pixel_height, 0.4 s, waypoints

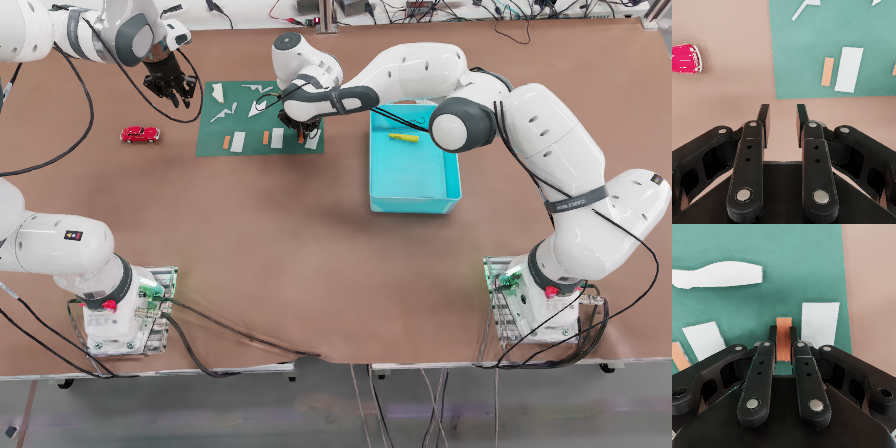R -125 1012 800, 1 100 0, 98 -1 -22, 13. L -438 843 775, -1 100 0, 100 1 -2, 25. Camera 1028, -2 90 43, 100 2 0

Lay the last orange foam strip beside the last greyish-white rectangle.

R302133020500499500487 L182103185500500500499
